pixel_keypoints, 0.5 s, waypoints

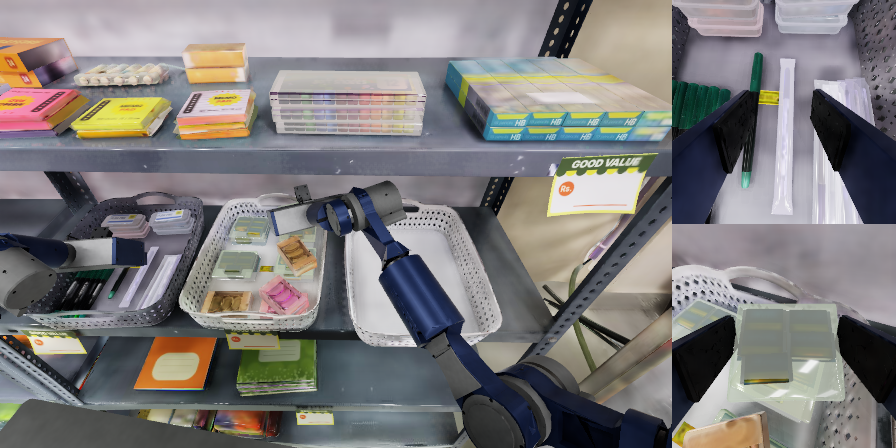R -86 -29 729, -29 -7 95, 93 -24 27, 76. L -428 74 663, -5 15 99, 100 -8 6, 44. Base. Head 10 42. Camera 551, 0 -75 -67

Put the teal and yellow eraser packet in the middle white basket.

R473491531452500535474492520 L279508559303489547272526516 B500500502
